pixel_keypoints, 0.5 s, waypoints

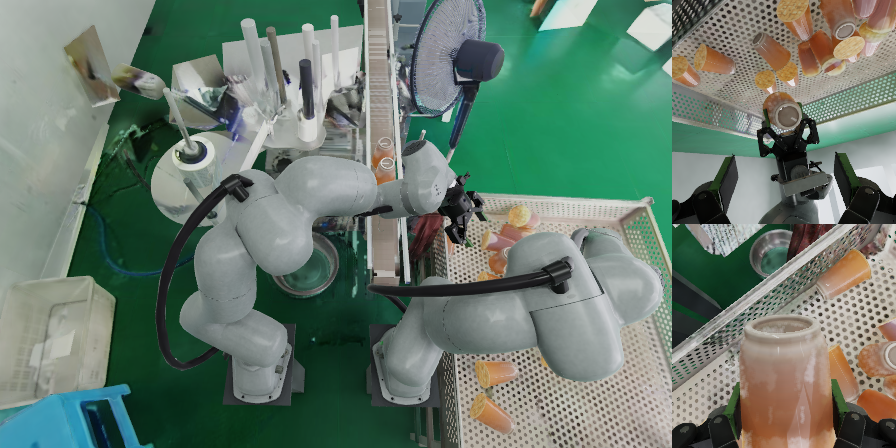R 567 180 1109, -49 13 86, 62 -64 45, 72. L 403 26 1030, 63 61 48, 56 -78 27, 87. Camera 1178, -1 -45 -89

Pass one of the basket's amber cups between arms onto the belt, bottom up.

R717559481672570488679546473 L635474514663493510649536503
